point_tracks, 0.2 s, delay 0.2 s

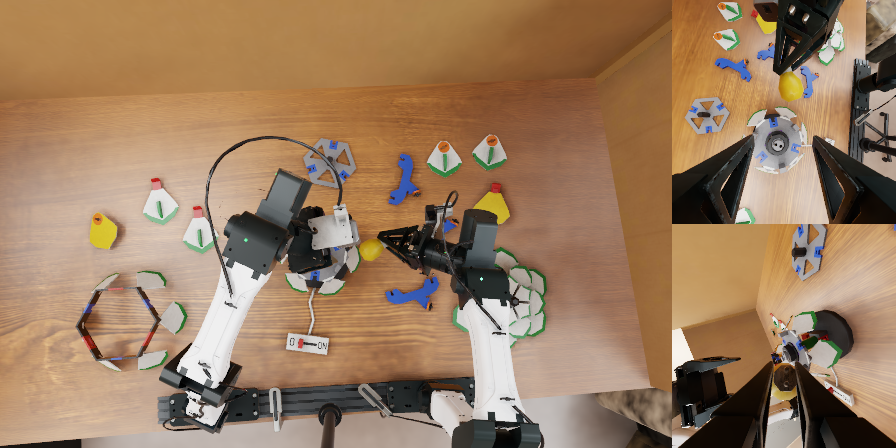R 106 30 919, -82 -26 51, 35 47 81, 21. L -14 37 858, 52 14 84, 18 95 -26, 61. Camera 1115, 1 -12 -99
0: (445.7, 257.1, 0.859)
1: (386.3, 234.4, 0.902)
2: (391.6, 243.5, 0.936)
10: (289.4, 236.8, 0.756)
11: (332.2, 265.2, 0.847)
12: (324.7, 223.4, 0.868)

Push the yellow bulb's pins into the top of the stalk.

0: (445.7, 257.0, 0.859)
1: (387.7, 236.8, 0.911)
2: (390.3, 241.3, 0.927)
10: (300.2, 229.6, 0.779)
11: (356.1, 257.6, 0.841)
12: (337.4, 226.4, 0.888)
